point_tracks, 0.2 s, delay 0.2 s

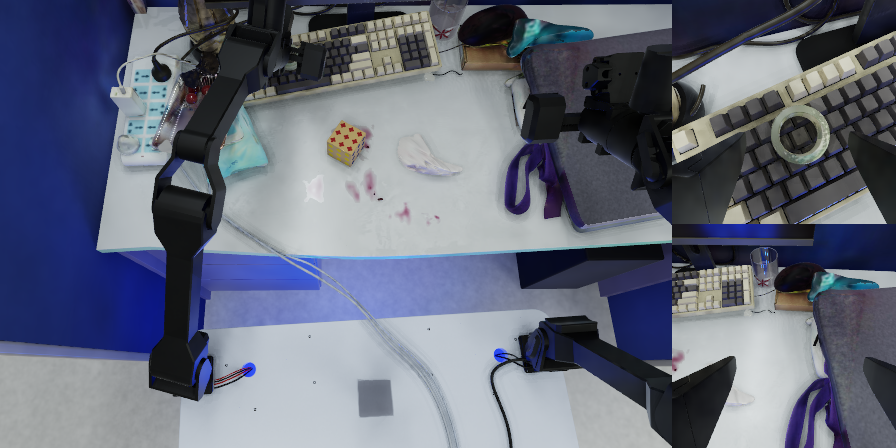R 340 -179 647, -6 -52 85, 100 -6 4, 86. L -105 -347 886, 10 -42 90, 97 24 0, 67. Camera 835, 0 -31 -95
0: (618.0, 129.4, 0.545)
1: (532.7, 103.6, 0.645)
2: (603.4, 99.9, 0.649)
10: (269.4, 55.5, 0.778)
11: (304.5, 56.2, 0.886)
12: (262.6, 45.9, 0.886)

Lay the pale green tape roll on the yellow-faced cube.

0: (618.0, 129.4, 0.545)
1: (532.7, 103.6, 0.645)
2: (603.5, 99.9, 0.649)
10: (270.8, 56.0, 0.782)
11: (306.4, 57.0, 0.890)
12: (264.3, 46.6, 0.891)
